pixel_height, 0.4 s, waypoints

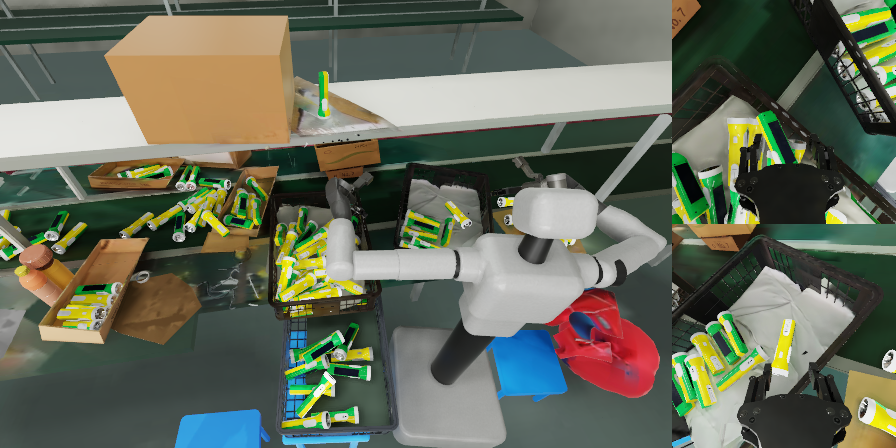R 707 976 1072, -51 67 55, 83 21 51, 50. L 104 1007 985, 32 83 45, 75 7 -66, 63. Camera 1195, 1 74 67, 100 -1 0

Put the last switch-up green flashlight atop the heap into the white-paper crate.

R493193219500500500501 L323226135494510522501
